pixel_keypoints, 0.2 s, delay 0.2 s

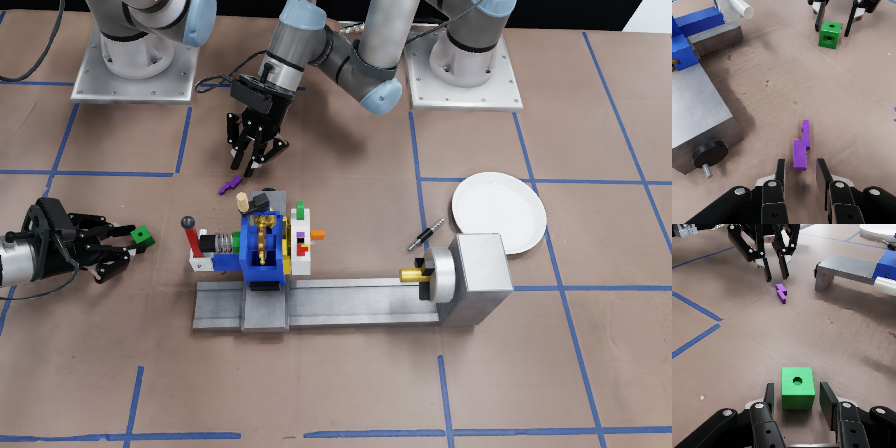R -360 27 847, 62 -13 77, 60 72 -36, 44. L -184 -110 932, -42 85 30, -84 -50 23, 28. Camera 792, 5 -49 -87

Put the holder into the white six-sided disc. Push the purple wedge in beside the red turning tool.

R232539505294501505311542503 L429337503398414502414428503
